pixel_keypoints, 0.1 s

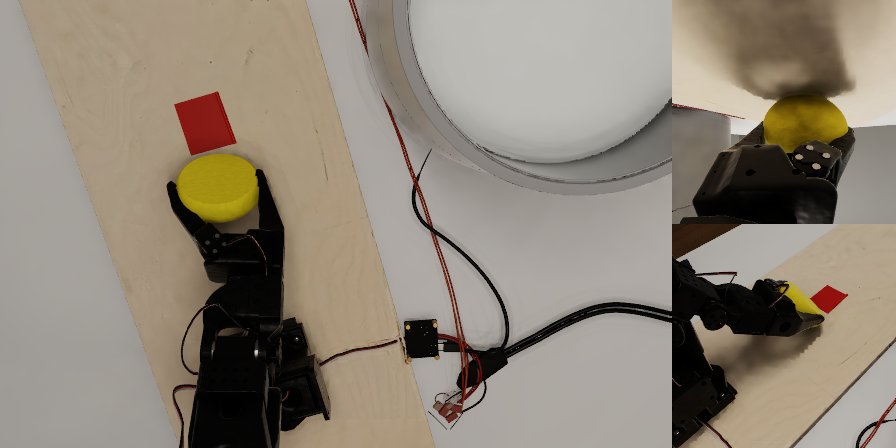R -85 -37 655, 0 -90 43, -100 -3 -5, 67. Camera 680, -1 19 -98

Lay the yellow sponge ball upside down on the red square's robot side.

R398638491475451498340444497
